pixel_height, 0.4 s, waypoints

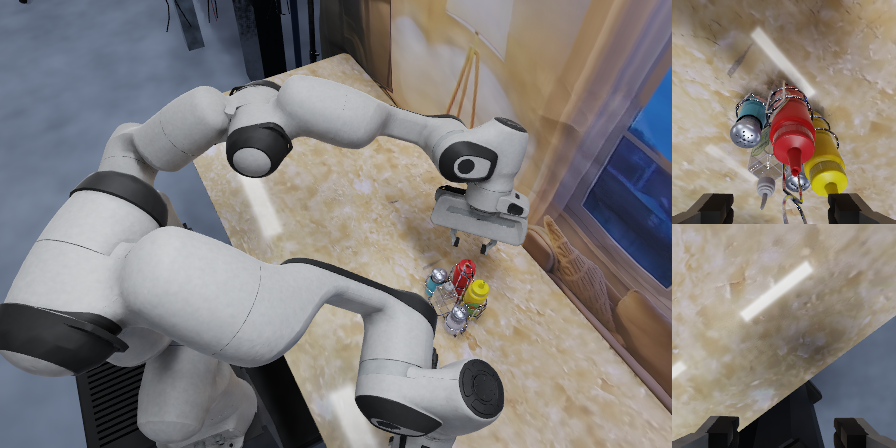R 100 847 177, -26 96 6, -24 0 -97, 52. L 294 883 558, -14 90 -41, 94 0 -33, 51. Camera 1082, -1 82 57, 100 1 0

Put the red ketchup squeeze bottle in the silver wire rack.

R399422235500500500501 L468227251500500500501
